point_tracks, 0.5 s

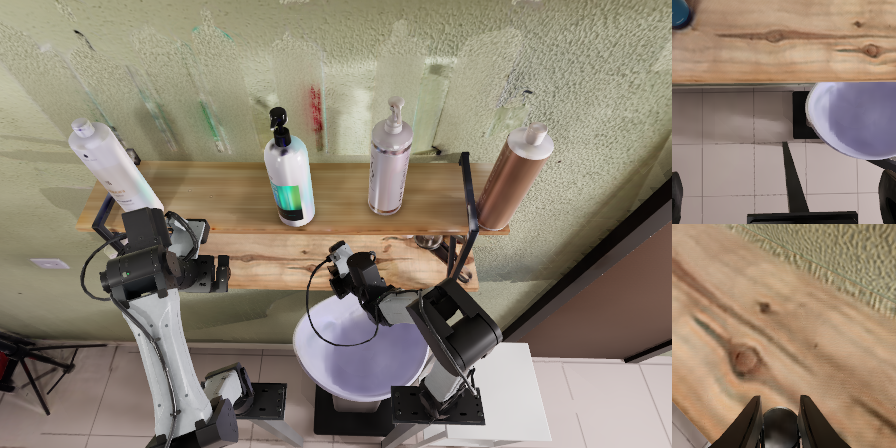R -7 118 1031, -52 -25 81, 78 -53 34, 19. L -267 97 757, 4 12 99, 100 1 -4, 98. Camera 990, -2 -55 -83
0: (358.8, 284.3, 0.934)
1: (327.8, 271.6, 1.025)
2: (339.0, 263.4, 1.038)
10: (174.1, 273.4, 0.638)
11: (231.3, 273.2, 0.755)
12: (172.8, 272.1, 0.760)

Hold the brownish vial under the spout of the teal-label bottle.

0: (364.7, 293.0, 0.884)
1: (331.2, 277.1, 0.972)
2: (340.5, 269.1, 0.982)
10: (198.1, 285.6, 0.641)
11: (252.6, 270.5, 0.751)
12: (204.3, 262.4, 0.764)
